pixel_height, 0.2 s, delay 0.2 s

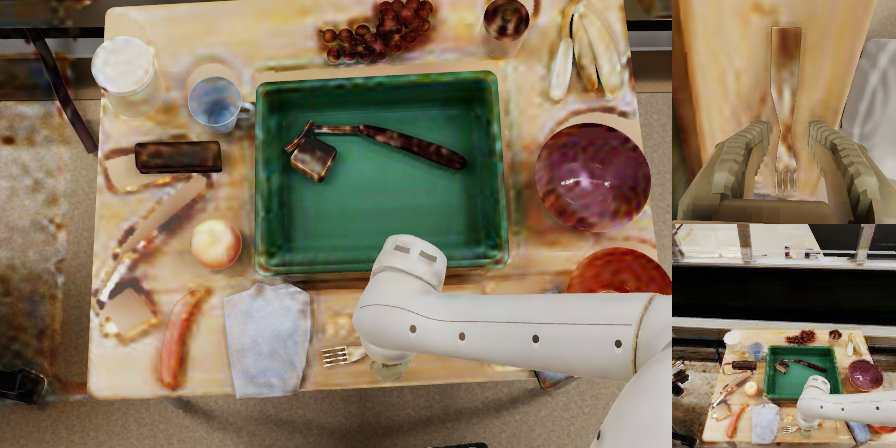R 67 1312 215, 0 100 0, 16 0 -99, 41. Camera 1323, 0 96 28, 100 0 0

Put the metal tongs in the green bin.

R386346012500500500496
